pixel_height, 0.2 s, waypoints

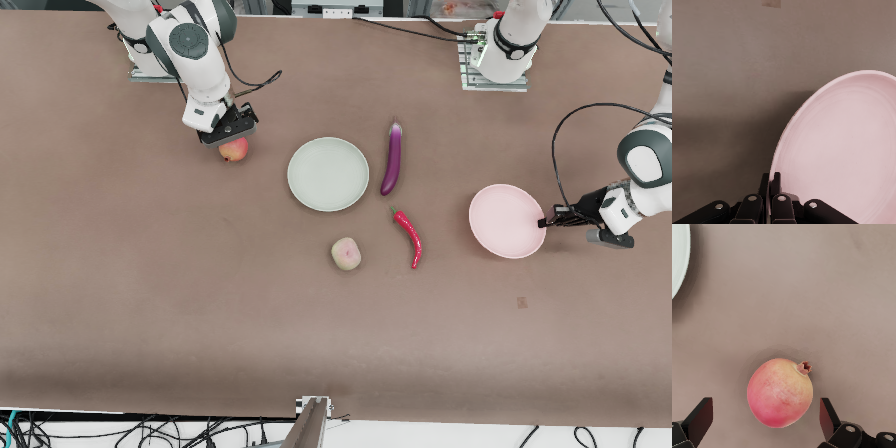R -267 929 551, 0 100 2, -92 0 -40, 89. L 525 953 325, -46 89 2, -89 -46 3, 5. Camera 1037, 0 95 32, 100 0 0

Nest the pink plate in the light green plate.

R226131115498500500499 L509211093499510498495
